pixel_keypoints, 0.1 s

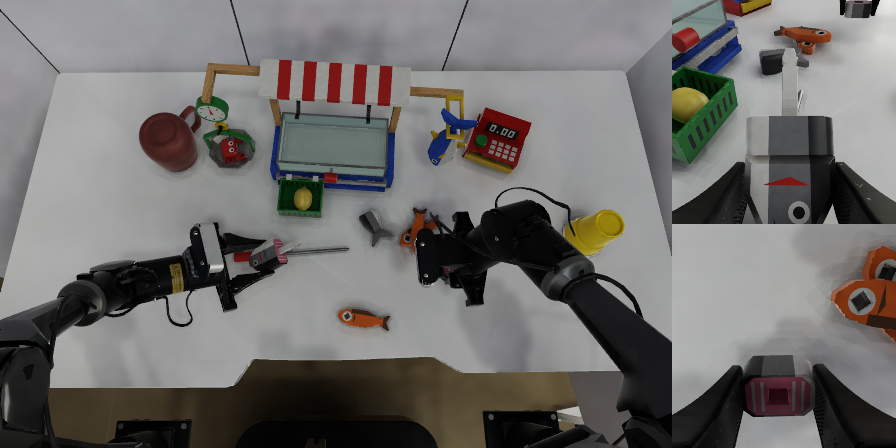R 191 75 721, -11 33 94, -6 -94 32, 37. L -123 58 721, 87 -13 48, 29 92 -27, 46. Camera 757, 0 -31 -95

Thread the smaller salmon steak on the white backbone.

R630521469594582464587537465 L354572500431576502423529498
